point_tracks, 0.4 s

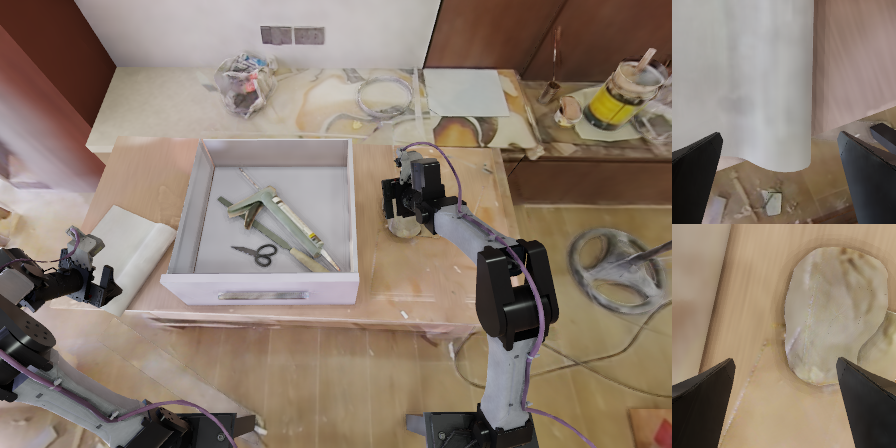R 170 -56 954, -22 -26 94, 96 -20 17, 75. L -594 152 898, 23 -11 97, 92 35 -18, 86. Camera 977, 1 -45 -89
0: (418.0, 214.0, 0.842)
1: (382.1, 207.0, 0.946)
2: (414.9, 200.2, 0.962)
10: (57.5, 298.0, 0.782)
11: (121.1, 291.2, 0.888)
12: (87.8, 275.6, 0.908)

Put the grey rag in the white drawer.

0: (418.9, 223.7, 0.890)
1: (390.1, 212.7, 1.002)
2: (423.0, 210.7, 1.007)
10: (57.5, 297.9, 0.782)
11: (121.1, 291.1, 0.888)
12: (87.7, 275.5, 0.907)
